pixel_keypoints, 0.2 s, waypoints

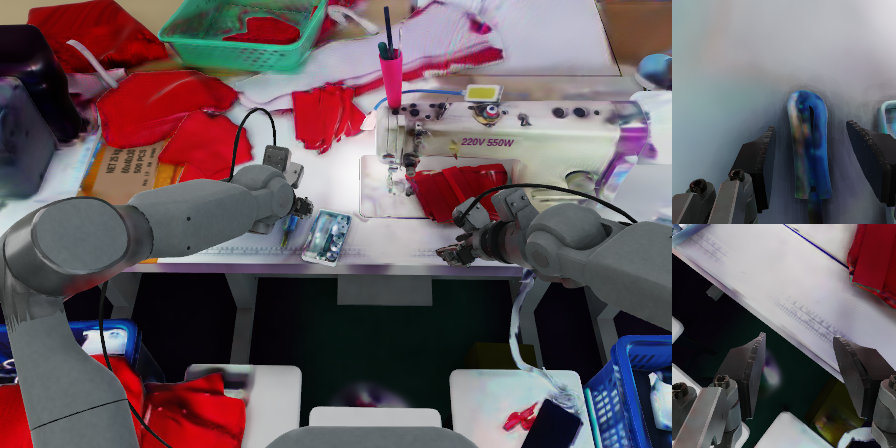R 204 40 1032, -29 8 95, 81 -51 29, 47. L -87 -30 1186, 10 8 99, 97 22 -11, 46. Camera 990, -2 -56 -83

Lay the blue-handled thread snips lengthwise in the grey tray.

R660536489609550492635525490 L447472506474487505442476505
